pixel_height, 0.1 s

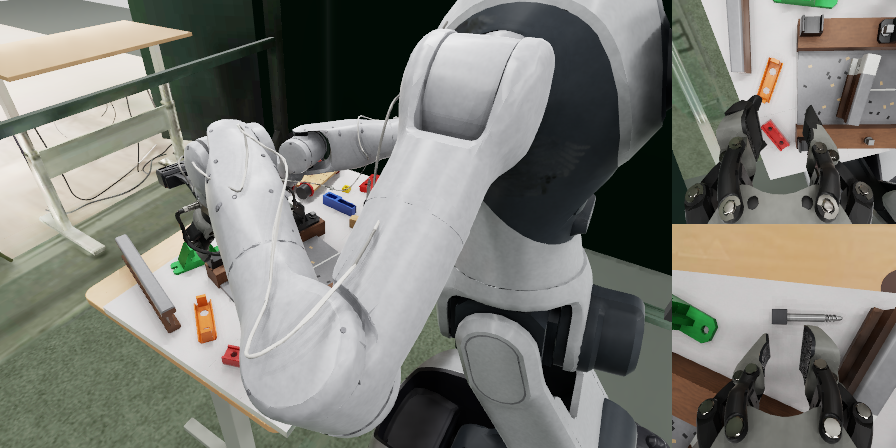R -210 638 928, -58 78 22, 44 7 90, 32. L -214 483 591, -33 87 37, 75 0 66, 39. Camera 698, 0 60 80, 100 0 0

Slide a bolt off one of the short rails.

R252209056499500500499 L214243215500500500501
